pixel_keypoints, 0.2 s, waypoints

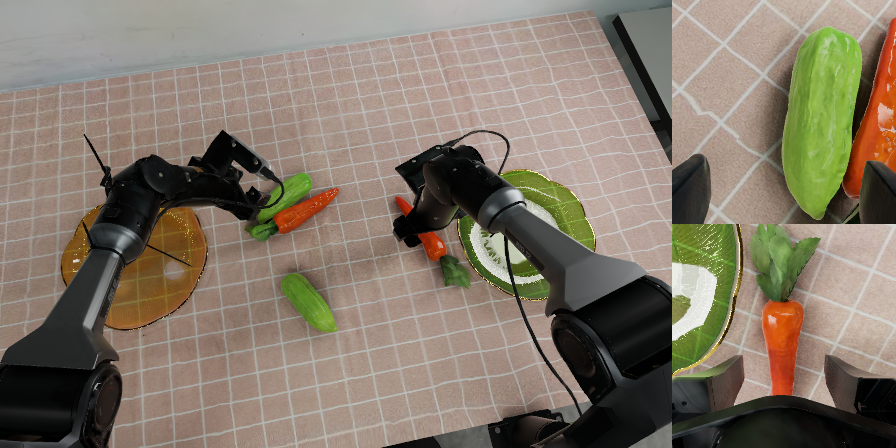R 160 6 762, 5 33 94, -86 50 -13, 71. L -146 -61 735, 41 -5 91, 74 61 -30, 61. Camera 767, 2 -34 -94

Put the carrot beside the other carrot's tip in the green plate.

R598475535608491530565530530 L390429506449463508417415508
